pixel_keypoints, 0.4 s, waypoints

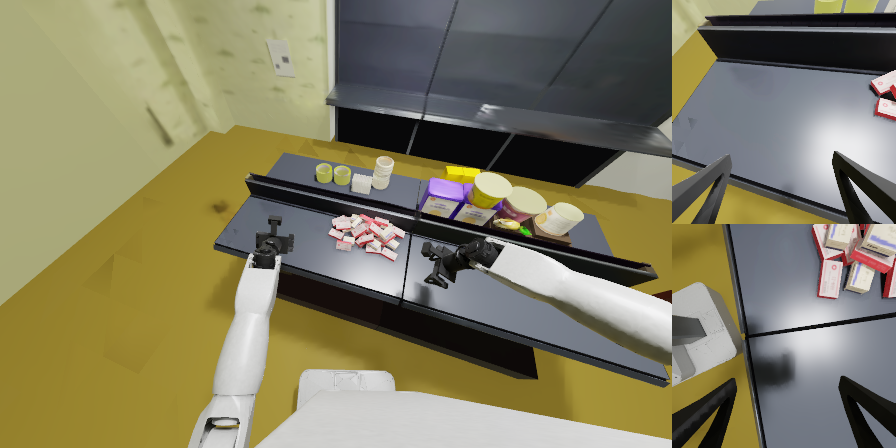R 340 166 776, -34 40 85, 44 -73 52, 89. L -227 47 847, -6 -29 96, 99 11 10, 89. Base. Camera 896, 0 -58 -82

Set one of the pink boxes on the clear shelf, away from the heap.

R620556500590586504596552496 L436536500456520499431516501 B518509512
